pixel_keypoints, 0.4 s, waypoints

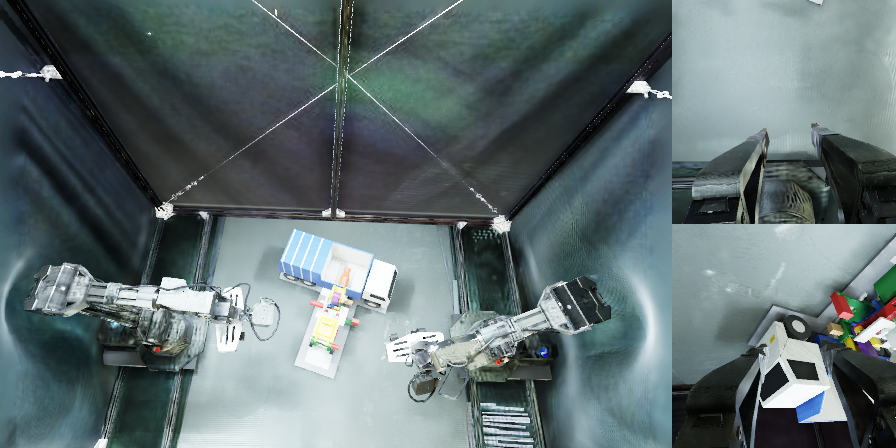R 176 306 1083, -21 9 97, -97 12 -21, 39. L -246 270 1038, 16 46 87, 2 88 -47, 34. Camera 1257, 3 -44 -90

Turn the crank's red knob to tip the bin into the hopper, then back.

R582681500575664501553670499 L385639508402672508404637510
